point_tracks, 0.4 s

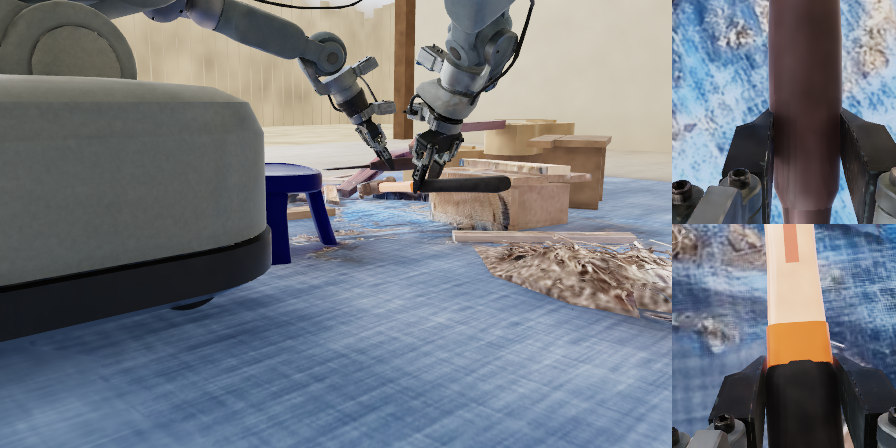R 160 -69 1153, -21 78 59, 79 -22 57, 31. L 125 -139 1465, 51 79 34, 25 24 -94, 26. Camera 245, 0 -98 -19
0: (442.8, 130.0, 1.082)
1: (412.7, 189.1, 1.138)
2: (432.4, 183.8, 1.168)
10: (364.0, 121.5, 1.424)
11: (392.6, 166.4, 1.443)
12: (386.2, 163.3, 1.486)

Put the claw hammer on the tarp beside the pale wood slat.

0: (437.9, 157.3, 1.084)
1: (414.4, 209.1, 1.160)
2: (423.7, 208.0, 1.167)
10: (369.8, 141.7, 1.424)
11: (393.8, 184.3, 1.470)
12: (388.6, 183.3, 1.487)
